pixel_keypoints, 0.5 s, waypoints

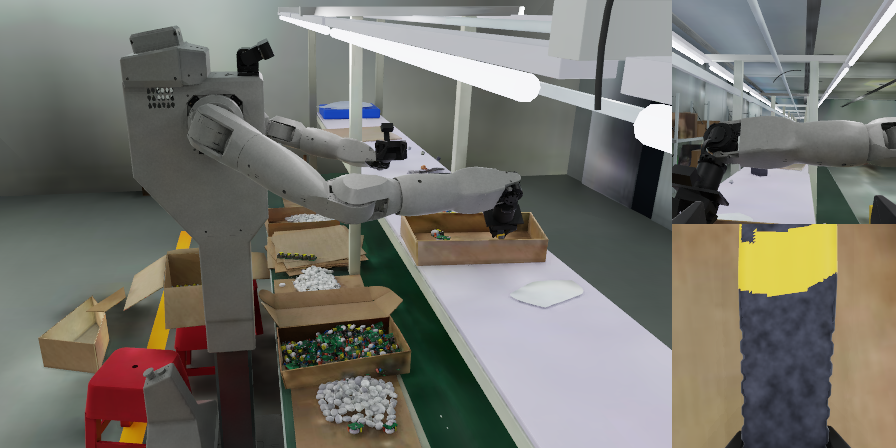R 475 27 1726, 9 58 81, 100 -8 -5, 29. L 207 -271 2034, 19 -14 -97, -98 5 -19, 64. Camera 1115, 0 -94 -34

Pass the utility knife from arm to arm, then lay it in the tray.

R667485507658523504665523505 L551396500547383500572382500
